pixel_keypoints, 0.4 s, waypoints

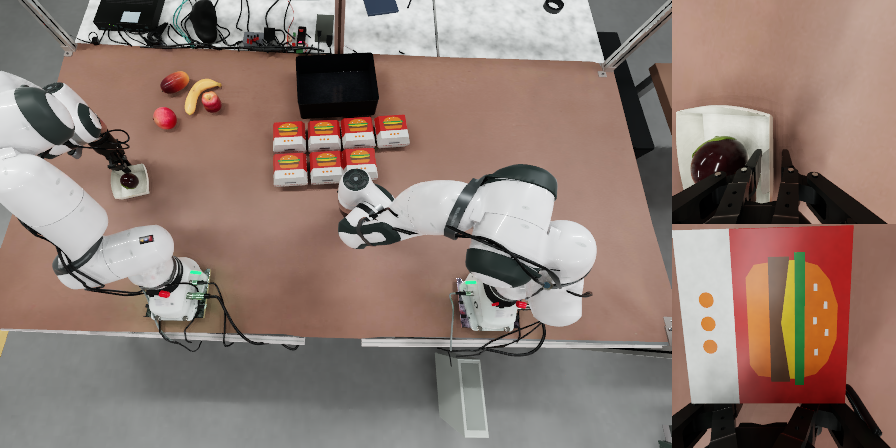R 47 -22 1183, -1 28 96, 20 94 -27, 60. L -792 -215 1208, 1 46 89, -25 -86 45, 25. Camera 1133, 1 -30 -95

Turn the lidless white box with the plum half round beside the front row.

R535480486524482487539511486 L273386502295414498294420508
